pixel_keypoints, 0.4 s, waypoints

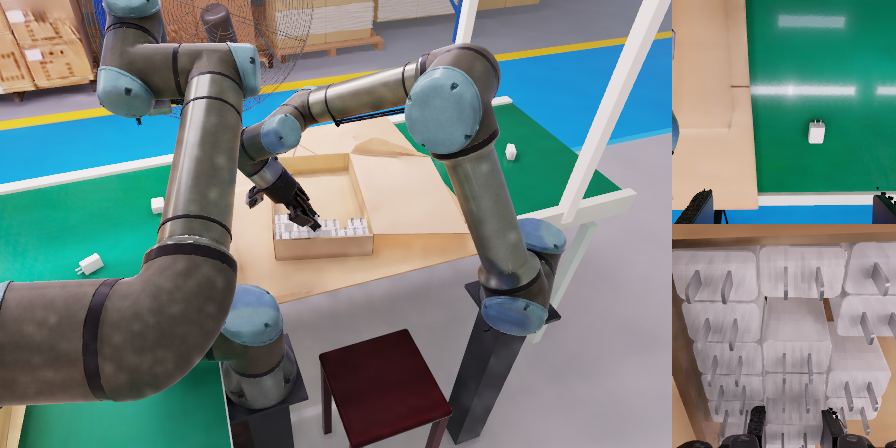R -54 -8 1207, 58 59 57, -9 -65 76, 34. L -345 -214 960, -18 35 92, -94 21 -27, 88. Camera 906, 1 -74 -67

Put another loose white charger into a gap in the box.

R449448498479506493478480502
